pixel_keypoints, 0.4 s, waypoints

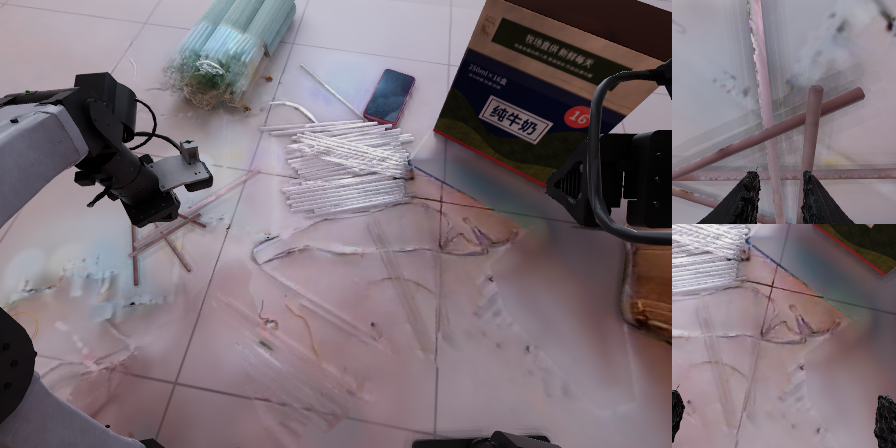R 253 -36 308, -5 -8 100, 100 0 5, 94. L -290 -22 566, -3 34 94, 56 79 -27, 23. Camera 570, 2 -43 -90

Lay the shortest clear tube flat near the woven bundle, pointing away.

L296437504339502500329473502
